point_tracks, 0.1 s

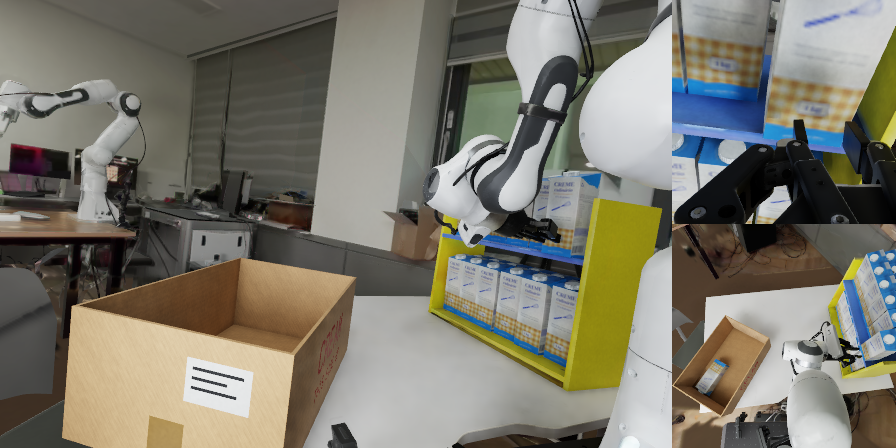R 496 31 830, 89 32 33, 36 -5 -93, 33. Camera 359, 12 -99 -7
0: (510.9, 220.8, 0.790)
1: (537.9, 237.6, 0.855)
2: (559.0, 237.3, 0.805)

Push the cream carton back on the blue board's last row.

0: (510.0, 221.4, 0.802)
1: (536.4, 236.1, 0.868)
2: (557.2, 236.6, 0.818)
